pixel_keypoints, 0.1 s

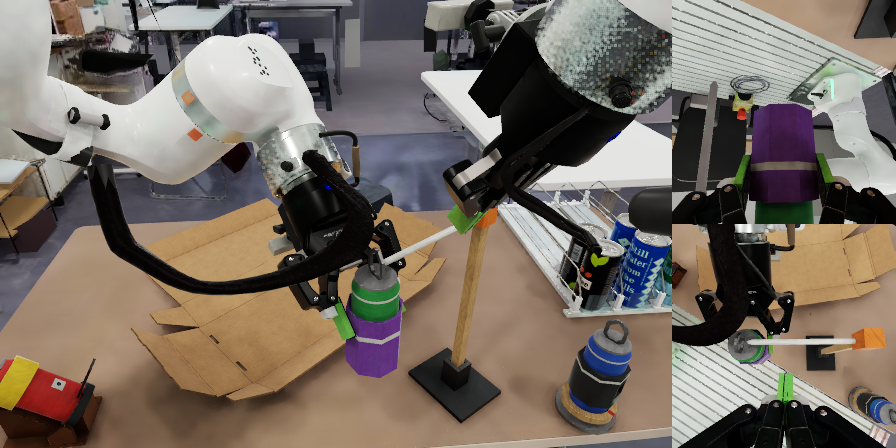R 117 -7 432, -27 53 80, 83 -29 48, 0. L 39 103 510, 41 89 -18, 84 -29 46, 58. Camera 564, 0 -86 -52

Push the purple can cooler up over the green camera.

R711344494619487496634478496 L474506508532643494504663530
